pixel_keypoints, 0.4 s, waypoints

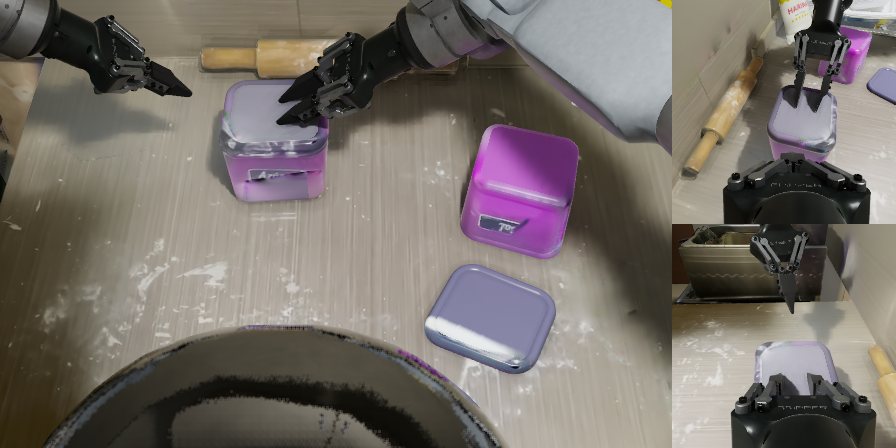R -58 -132 981, -79 33 52, 4 -82 58, 31. L -169 -149 965, 70 27 66, 23 79 -57, 0. Camera 845, -2 -58 -82

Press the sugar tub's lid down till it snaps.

R540258492455355493459302497 L256238500
